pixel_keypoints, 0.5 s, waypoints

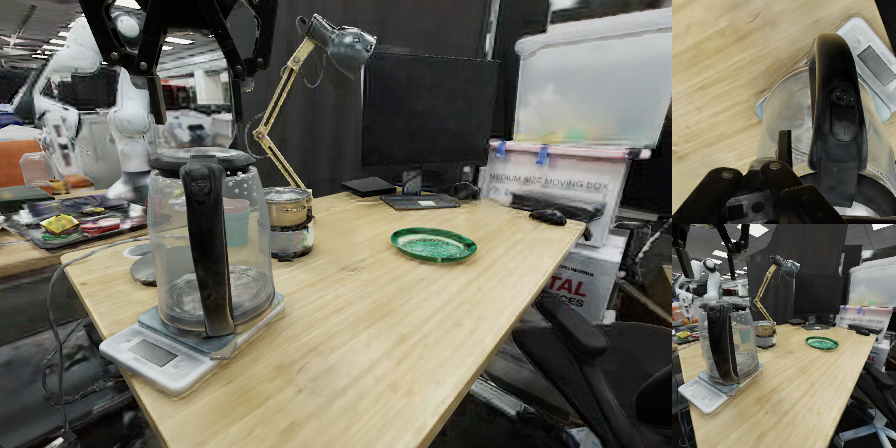R -120 -98 292, -4 89 45, -95 11 -30, 60. Camera 293, 2 -95 -32

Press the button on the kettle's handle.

R331109484402340501298337489
